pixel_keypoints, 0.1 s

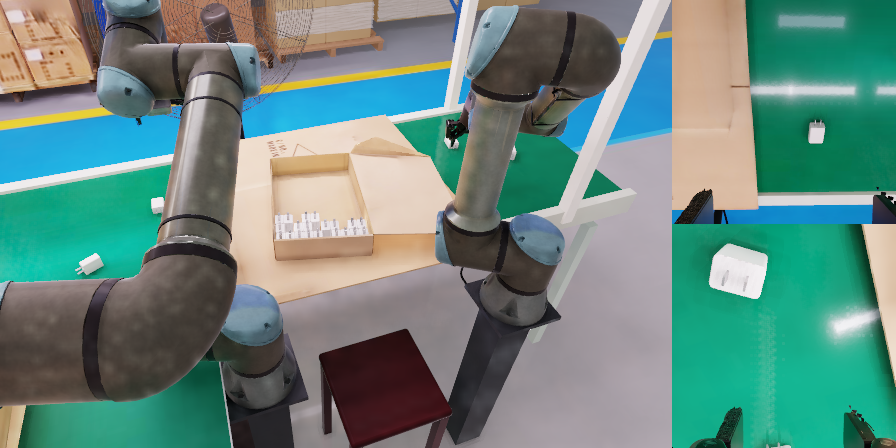R 386 -247 1461, -2 43 90, -100 -4 0, 60. L -345 -214 960, -18 35 92, -94 21 -27, 88. Camera 906, 1 -74 -67

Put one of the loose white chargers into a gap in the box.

R642364483648395485618392491
